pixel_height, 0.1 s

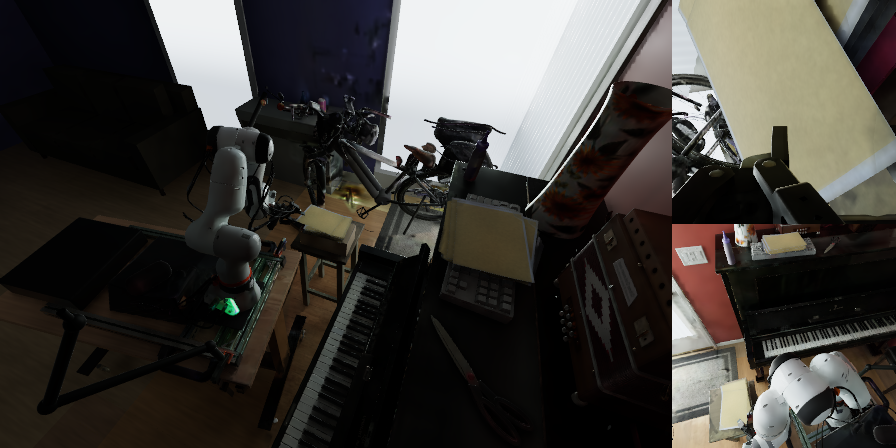R -188 1074 1146, 82 54 19, -52 84 -16, 53. Camera 1102, 0 70 71, 100 0 0

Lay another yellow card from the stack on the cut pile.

R301217019504497499501
